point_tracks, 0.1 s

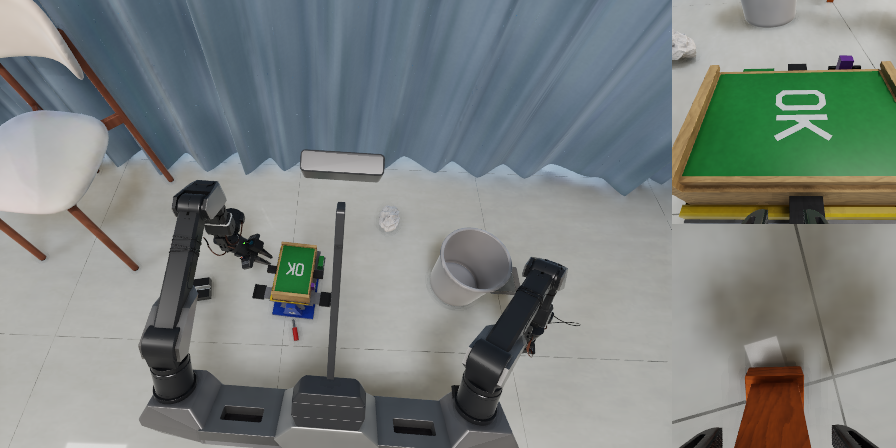R 570 426 1178, -7 64 77, 95 27 -14, 55. L -229 120 1184, 63 44 64, -11 87 -48, 19. Camera 1284, 2 -49 -87
0: (522.2, 336.6, 1.085)
1: (493.8, 346.8, 1.183)
2: (516.5, 354.0, 1.172)
10: (239.7, 245.5, 1.107)
11: (267.1, 264.9, 1.175)
12: (269.5, 254.2, 1.194)

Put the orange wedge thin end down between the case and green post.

0: (521.3, 335.9, 1.087)
1: (493.2, 346.2, 1.185)
2: (516.0, 353.3, 1.174)
10: (239.7, 245.5, 1.107)
11: (267.1, 265.0, 1.175)
12: (269.5, 254.1, 1.194)
